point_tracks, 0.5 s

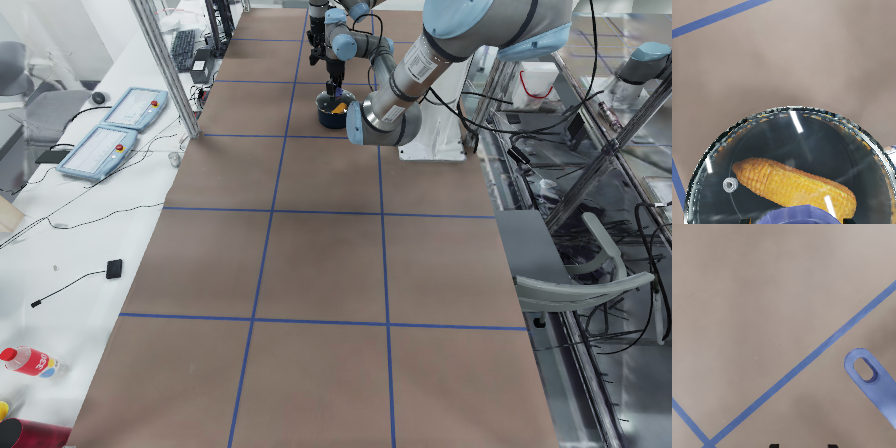R -71 -762 1562, 0 58 82, 74 55 -39, 36. L -1 -543 1455, 1 57 82, 38 -76 53, 63. Camera 1000, 0 -57 -82
0: (319.2, 27.6, 1.464)
1: (315.9, 53.0, 1.573)
2: (324.7, 57.5, 1.551)
10: (335.6, 68.1, 1.357)
11: (339.5, 89.5, 1.477)
12: (332.0, 100.6, 1.433)

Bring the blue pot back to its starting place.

0: (319.2, 27.6, 1.464)
1: (315.9, 53.1, 1.573)
2: (324.7, 57.5, 1.551)
10: (335.7, 68.1, 1.357)
11: (340.6, 88.0, 1.483)
12: (331.0, 102.3, 1.427)
